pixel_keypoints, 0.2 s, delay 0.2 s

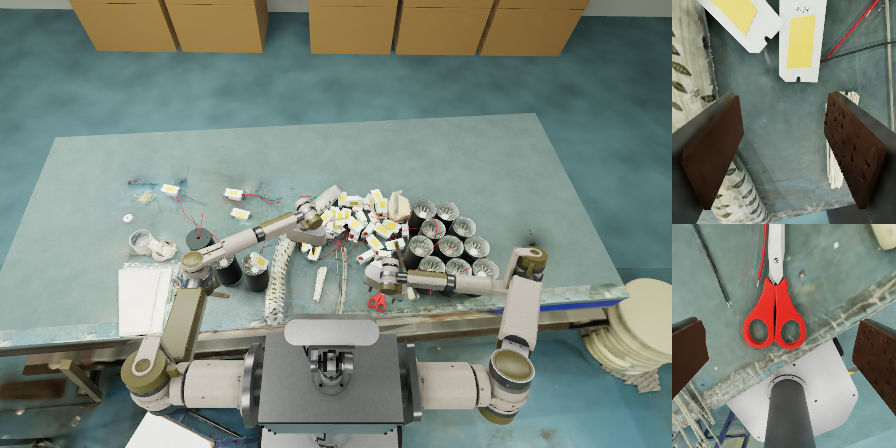R 172 258 1405, 3 47 88, 87 42 -25, 84. L -112 97 1484, -1 53 85, 97 22 -12, 47. Camera 1424, 1 -53 -85

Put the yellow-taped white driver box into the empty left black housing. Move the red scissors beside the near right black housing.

R544597520530602519554622519 L475519528485544526468538526
